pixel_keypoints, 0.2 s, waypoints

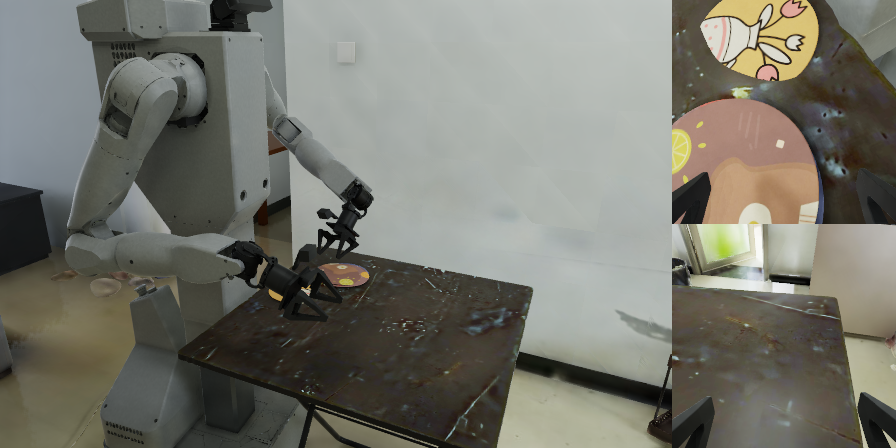R -12 174 1053, 88 45 -19, -34 29 -90, 89. L -20 90 1565, -46 84 -29, -63 -8 77, 89. Camera 677, 0 -94 -34

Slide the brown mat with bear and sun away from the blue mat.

L515495501486540506509547499
